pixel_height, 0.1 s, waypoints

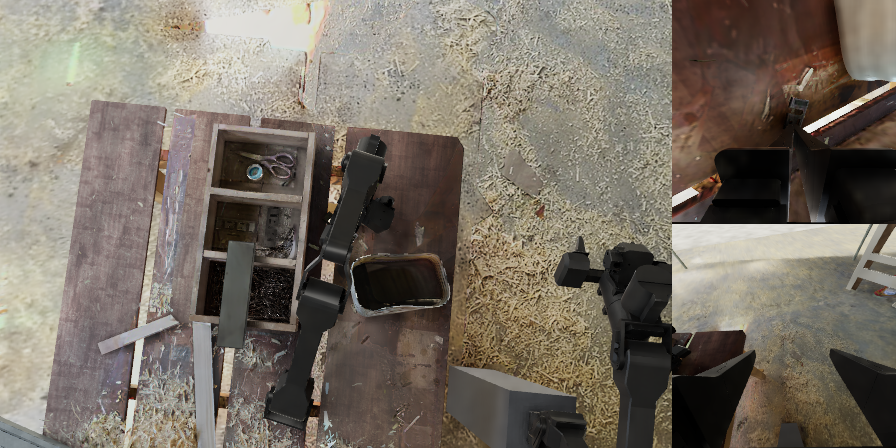R 471 1185 120, 8 64 76, 99 1 -12, 86. L 26 1464 190, -15 94 -31, -38 -34 -86, 0. Camera 1480, 1 99 13, 100 -1 0

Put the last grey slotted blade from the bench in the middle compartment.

R607246295500500500500 L349218015509499496500
